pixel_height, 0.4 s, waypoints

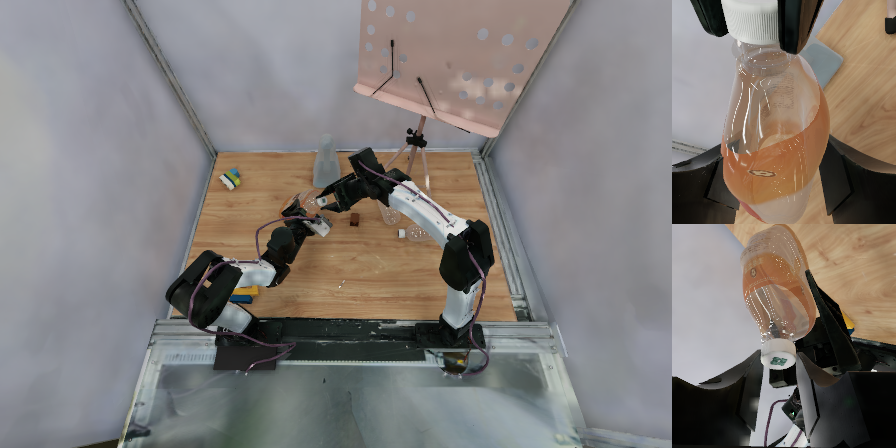R -59 732 493, -68 68 27, 38 65 -65, 29. L -126 802 512, 37 4 93, 60 75 -28, 58. Camera 964, -3 87 49, 100 3 0

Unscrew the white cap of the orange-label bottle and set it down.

R324200233536464486471 L305209161500501500461
